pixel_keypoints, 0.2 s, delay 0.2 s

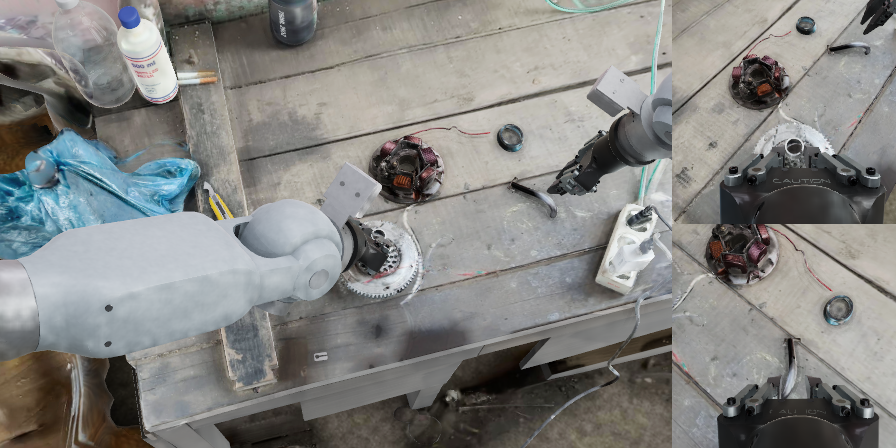R 325 -60 1069, -25 24 94, 60 -72 34, 27. L 55 19 969, 34 -2 94, 78 56 -27, 21. Camera 1006, 0 -43 -90

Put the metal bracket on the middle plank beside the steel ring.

R765404508708461506725425508 L508516503543518505532505500
